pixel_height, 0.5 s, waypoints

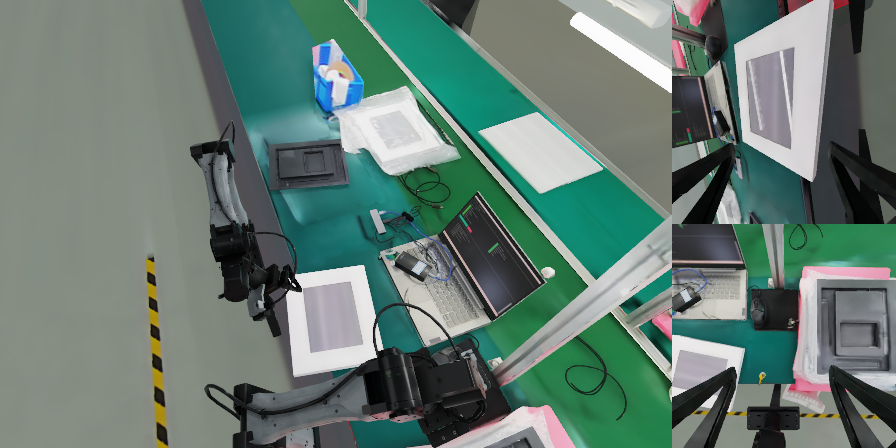R 183 761 165, 43 88 18, 36 1 -93, 98. L -147 955 460, 63 76 -12, -77 62 -15, 98. Camera 1075, -1 81 59, 100 1 0

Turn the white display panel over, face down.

L274311083515490450501
